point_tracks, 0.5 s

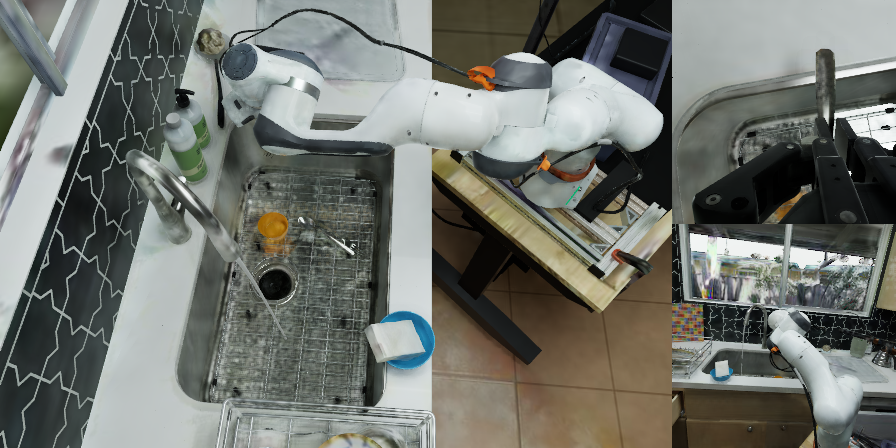R -121 -259 1300, 13 7 99, 97 21 -14, 11. Camera 1346, 0 -46 -89
0: (272.8, 100.1, 1.181)
1: (279.0, 113.9, 1.302)
2: (291.3, 116.2, 1.298)

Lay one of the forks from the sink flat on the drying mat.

0: (276.5, 42.8, 1.251)
1: (282.1, 60.9, 1.372)
2: (289.9, 61.8, 1.370)
